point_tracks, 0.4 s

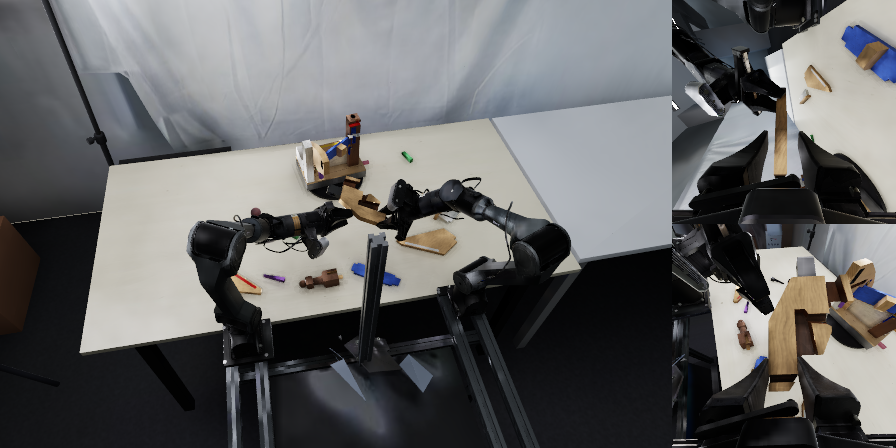R 125 -14 1240, -71 24 66, 20 -83 51, 35. L 23 -16 1221, 90 -15 41, -30 47 83, 35. Camera 1146, 0 -63 -78
0: (421.0, 206.7, 1.161)
1: (381.7, 227.3, 1.226)
2: (384.7, 210.1, 1.254)
10: (302.1, 224.9, 1.172)
11: (341.6, 222.9, 1.244)
12: (348.3, 212.8, 1.198)

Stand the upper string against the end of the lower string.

0: (421.0, 206.7, 1.161)
1: (382.1, 225.2, 1.229)
2: (384.4, 212.1, 1.251)
10: (307.7, 223.1, 1.177)
11: (347.4, 220.8, 1.246)
12: (353.9, 210.8, 1.199)
